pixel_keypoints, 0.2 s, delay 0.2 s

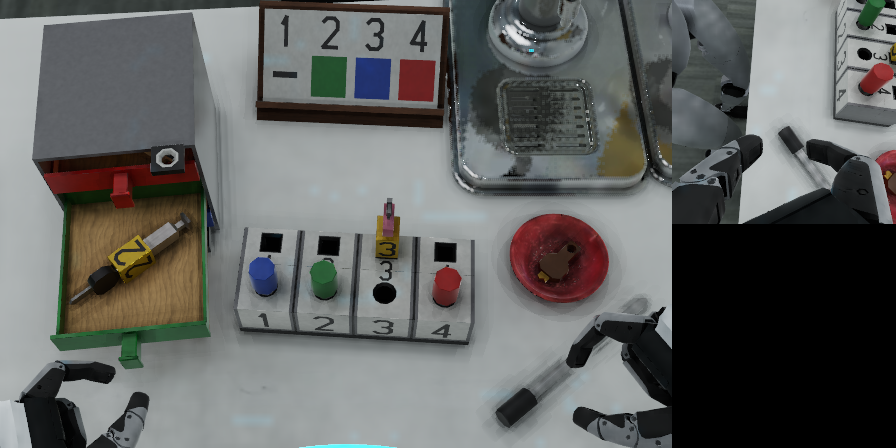R 204 135 733, -67 32 66, -5 -92 40, 34, tips 11 108 170, 8 163 177, -1 112 105, -22 117 102, -41 128 102. L -185 141 758, 61 -45 66, -76 -57 31, 27, tips 13 112 162, 20 160 176, 17 111 102, 38 117 97, 57 126 94. Camera 843, -3 -48 -88

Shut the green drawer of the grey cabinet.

R871694500749795499739691501t500501500i500500500r500500500l500500500 L199892542289752528332810524l500500500
